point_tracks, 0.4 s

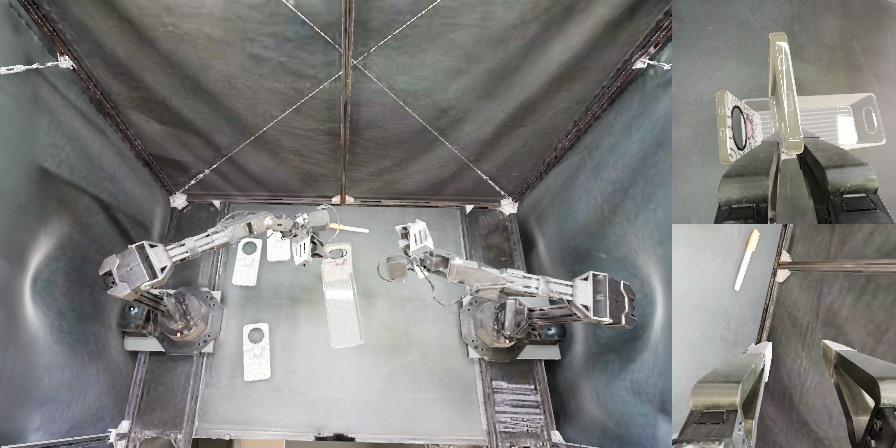R 175 32 1063, -43 -32 85, -24 -86 -44, 40. L -31 80 1097, 68 43 59, 6 77 -64, 9. Camera 1255, 0 -42 -91
0: (428.0, 252.4, 0.962)
1: (402.2, 244.9, 1.077)
2: (398.5, 226.2, 1.050)
10: (292.9, 234.8, 1.026)
11: (325.2, 256.9, 1.088)
12: (324.7, 248.7, 1.106)

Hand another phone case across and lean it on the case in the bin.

0: (427.9, 252.4, 0.962)
1: (402.2, 245.1, 1.077)
2: (398.4, 226.1, 1.050)
10: (292.9, 236.7, 1.025)
11: (324.9, 257.8, 1.089)
12: (324.7, 252.0, 1.102)
